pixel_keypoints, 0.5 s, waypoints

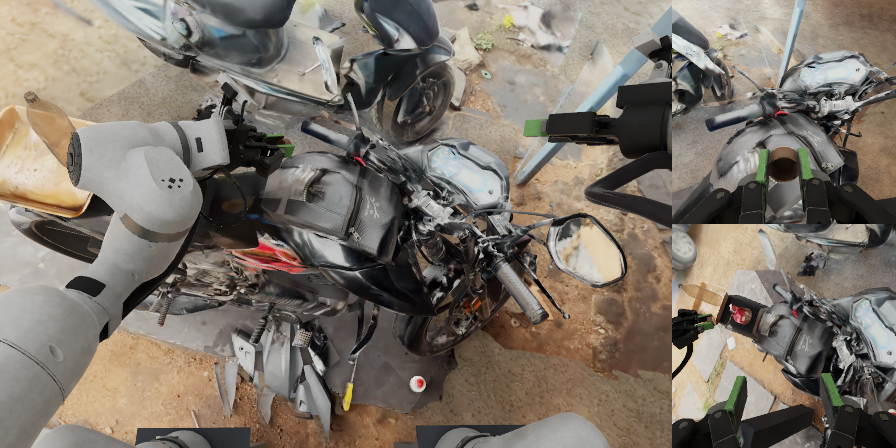R 302 -135 692, -64 -13 76, 77 1 64, 68. L -97 -138 834, 67 -17 73, 64 63 -44, 28. Camera 1928, 2 -40 -92

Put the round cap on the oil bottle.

R745336489641341474667359482 L369399491438389474433378461
